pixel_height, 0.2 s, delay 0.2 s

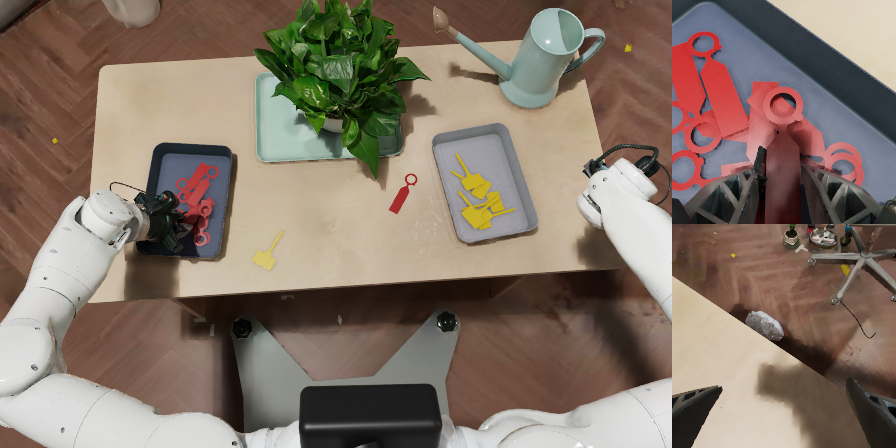R 553 1027 405, 45 81 37, 63 0 -78, 81. L -339 1144 379, 36 89 28, 62 0 -79, 24. Camera 1177, 0 95 31, 100 0 0

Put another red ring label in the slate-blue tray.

R616192150500500500501 L184223028499500500485
